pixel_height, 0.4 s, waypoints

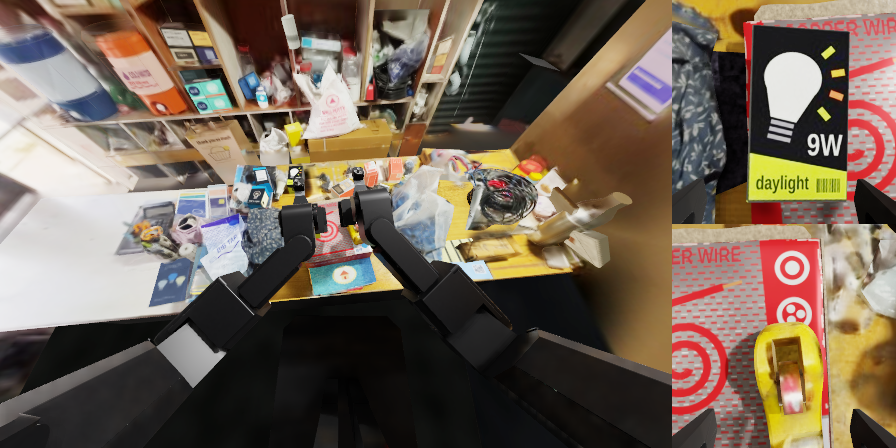R 59 459 299, -7 90 43, 99 0 15, 66. L -91 475 279, -9 89 45, 99 2 14, 73. Base. Camera 622, 0 86 50, 100 0 0

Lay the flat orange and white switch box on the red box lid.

R353202167501486499511 L294226175509500500501 B500500500
